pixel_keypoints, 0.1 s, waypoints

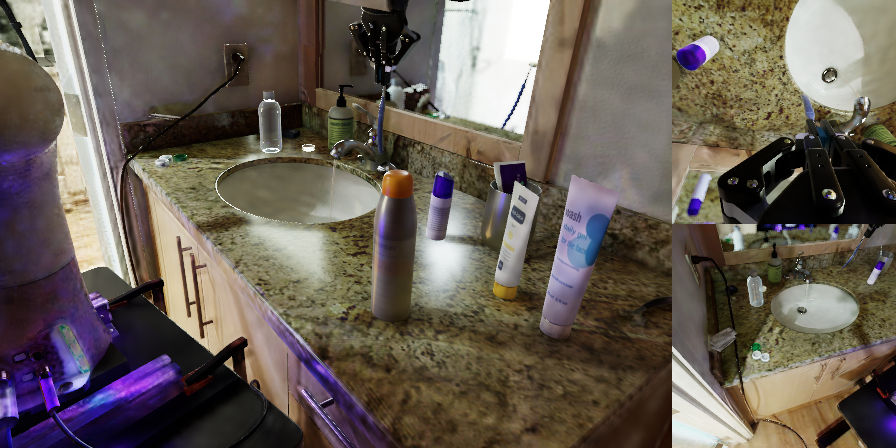R 83 -263 810, 5 74 67, -76 -41 51, 11. Camera 377, 1 -90 -44

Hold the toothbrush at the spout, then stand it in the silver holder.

R565155459568272455558269450
